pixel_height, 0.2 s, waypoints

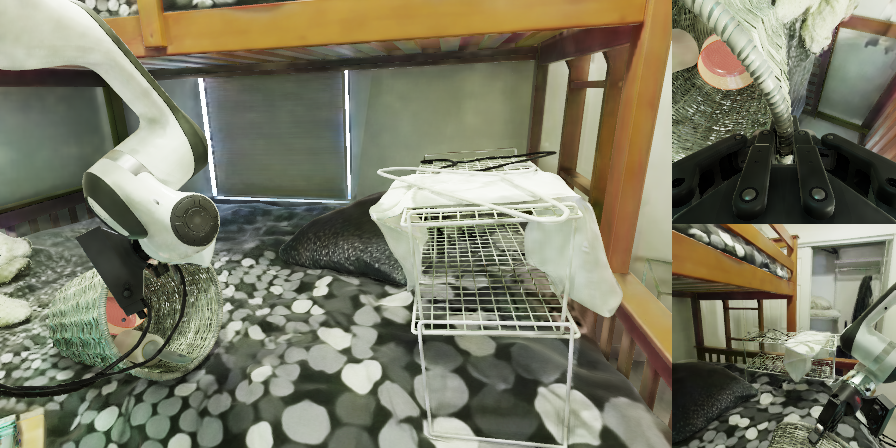R -402 276 759, -62 36 69, -41 -91 10, 13. Camera 551, -1 30 95, 100 5 0

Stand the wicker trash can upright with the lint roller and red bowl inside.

R132241292498499497488
